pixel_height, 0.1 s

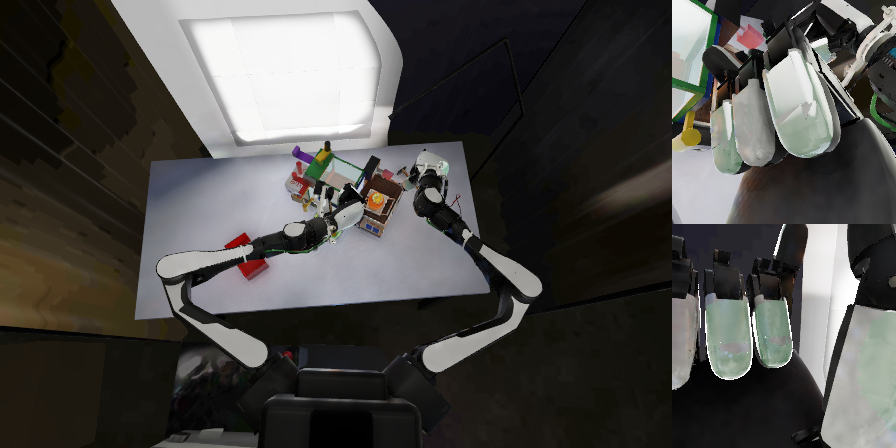R 238 986 527, -67 61 43, -53 2 -85, 33, tips 44 106 74, 49 47 79, 24 79 11, 36 79 -5, 51 78 -21. L 20 928 461, -5 59 81, 100 -4 9, 39, tips 19 -108 69, 21 -42 72, 16 -78 7, 32 -76 -5, 50 -74 -17. Camera 1191, 0 94 35, 100 -1 0

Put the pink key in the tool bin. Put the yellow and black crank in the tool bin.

R401176219502494501507t500500500i500500500 L335184266504508498507t500500500i500500500m500500500r500500500l500500500
